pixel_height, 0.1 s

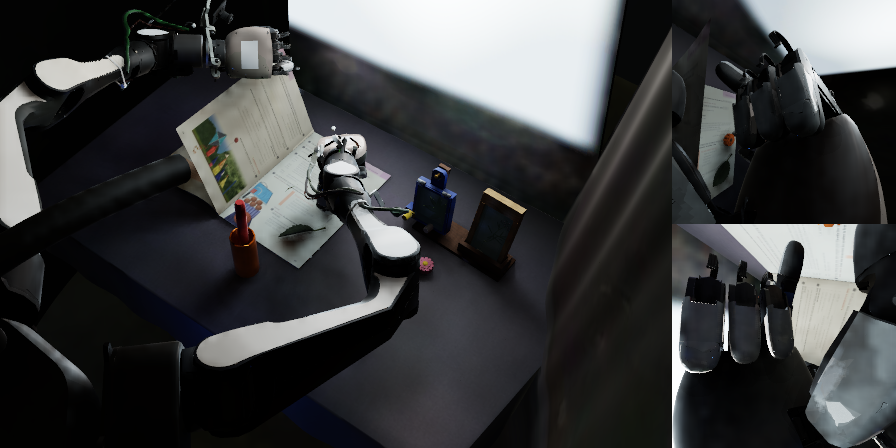R -5 1069 913, -42 91 6, -17 -2 -99, 43, tips 21 103 76, 23 36 82, 9 71 10, 26 66 -2, 39 65 -17. L -124 938 1138, 33 91 26, 94 -30 -14, 27, tips 37 -90 76, 35 -33 80, 25 -66 19, 40 -65 2, 52 -63 -12. Camera 1119, 0 79 62, 100 0 0

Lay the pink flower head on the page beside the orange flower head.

R347200076500487497509t500500500i500500500l500500500 L272065181500500500498t500499500i500501500
